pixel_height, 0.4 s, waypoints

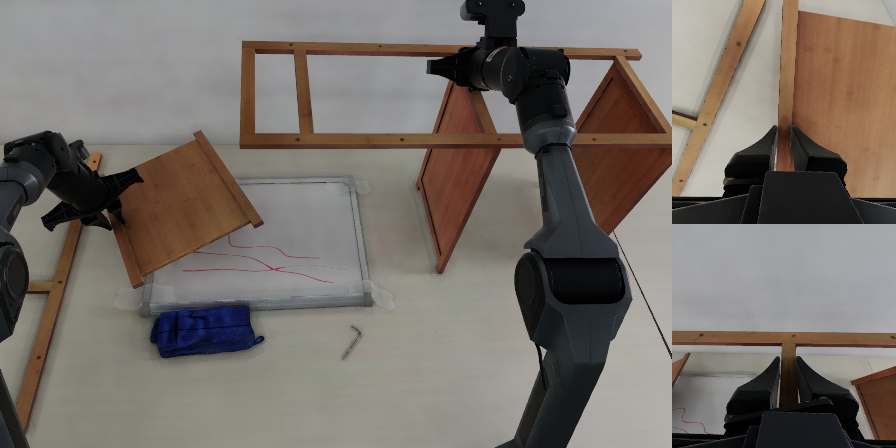R 246 510 705, -9 58 81, 100 2 9, 19. L -325 766 560, 18 97 14, 83 -23 50, 17. Camera 860, 6 80 60, 100 -8 0

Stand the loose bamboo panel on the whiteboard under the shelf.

R475059363501501503481 L140212132499481486483
